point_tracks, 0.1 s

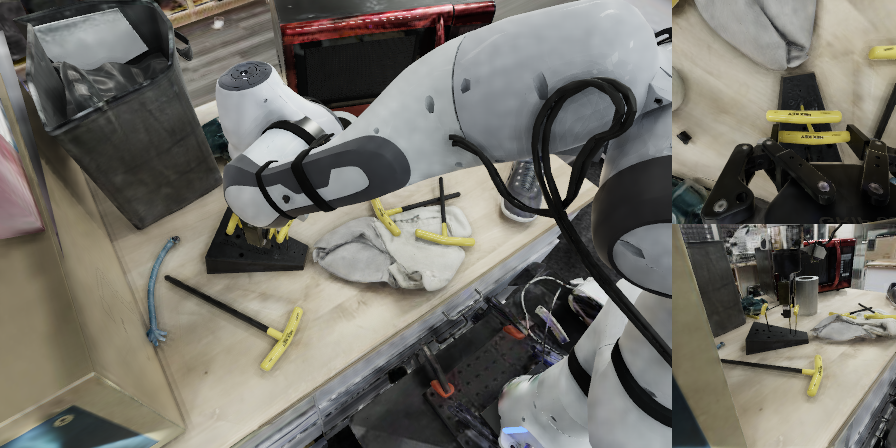R -117 8 785, 0 56 83, -35 77 -53, 79. Camera 760, 0 -56 -83
0: (266.6, 188.5, 0.686)
1: (285.8, 208.7, 0.811)
2: (263.9, 248.5, 0.759)

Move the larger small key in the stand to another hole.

0: (263.3, 185.9, 0.683)
1: (280.4, 214.3, 0.797)
2: (267.6, 237.8, 0.767)
